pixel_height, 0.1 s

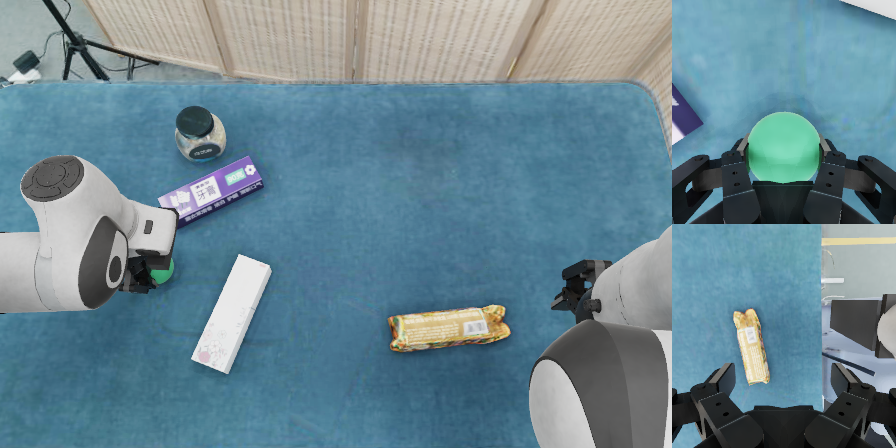R 254 548 81, 2 100 -3, -6 -3 -100, 85. L -320 819 261, 1 100 0, -5 0 -100, 50. Camera 851, 0 92 38, 100 0 0

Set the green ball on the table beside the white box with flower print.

L154266032500500500467
